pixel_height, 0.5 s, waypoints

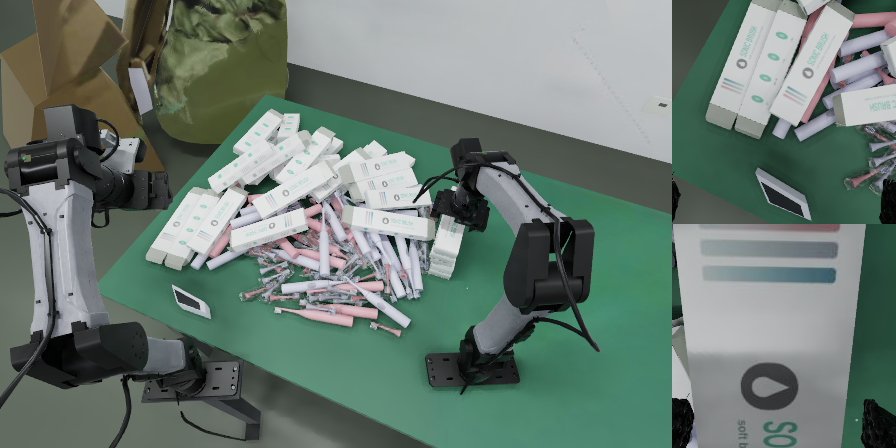R 298 754 509, 7 99 15, 93 -1 -37, 79. L -370 562 434, -1 88 47, 100 -2 4, 94. Camera 884, 0 83 56, 100 0 0

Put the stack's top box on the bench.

R455220130504499501499
